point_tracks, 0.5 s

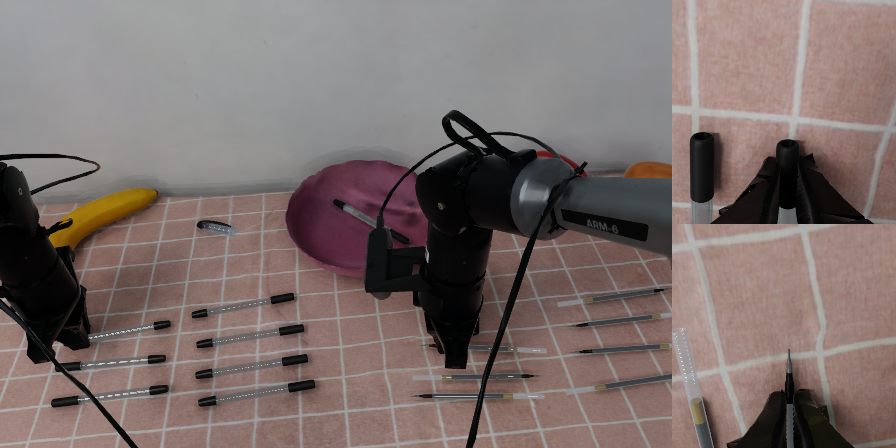R 123 129 625, 8 72 69, 9 -70 71, 4. L -304 132 664, 7 70 71, -17 -70 70, 8. Camera 557, -7 -70 -71
0: (454.4, 269.4, 0.542)
1: (447.5, 350.2, 0.617)
2: (446.6, 332.2, 0.633)
10: (31.0, 271.0, 0.578)
11: (78.8, 326.6, 0.674)
12: (75.2, 346.6, 0.654)

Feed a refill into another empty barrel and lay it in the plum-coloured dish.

0: (462.3, 258.0, 0.516)
1: (449.3, 333.7, 0.600)
2: (449.9, 317.5, 0.613)
10: (30.1, 259.3, 0.549)
11: (79.3, 316.4, 0.646)
12: (75.6, 331.7, 0.633)
